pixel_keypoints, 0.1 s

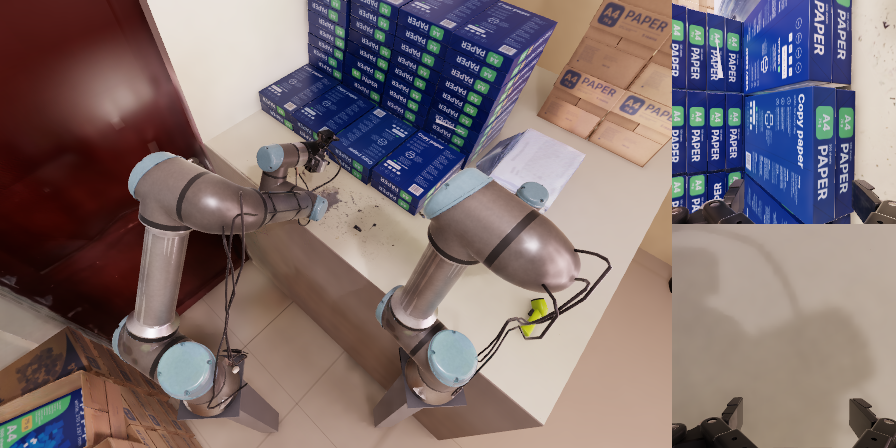R 513 92 1188, -1 56 83, 32 79 -53, 88. L -12 -259 1251, 59 -23 78, -36 78 51, 88. Camera 1082, 1 -56 -83

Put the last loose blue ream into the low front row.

done
